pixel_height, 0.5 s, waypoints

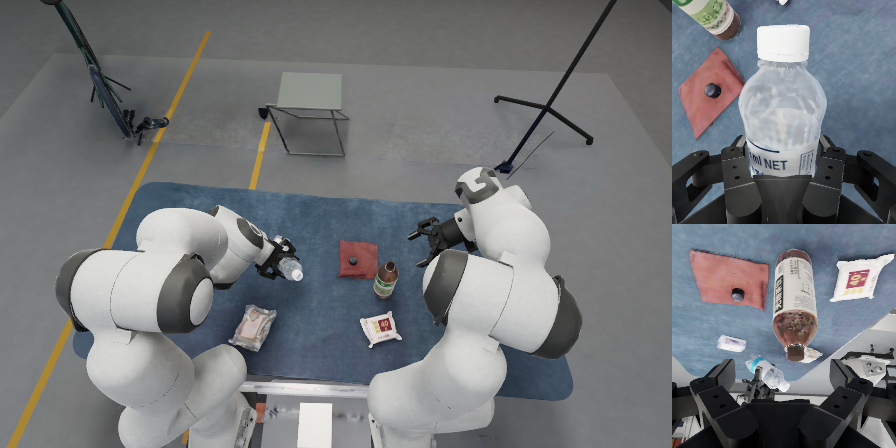R 260 929 532, -74 67 -12, 16 0 -99, 85. L -122 1041 530, 56 83 -2, -58 38 -72, 51. Camera 1162, 2 83 56, 100 -3 0

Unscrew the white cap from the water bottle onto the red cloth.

R344249259512501419499 L267266133450474450479
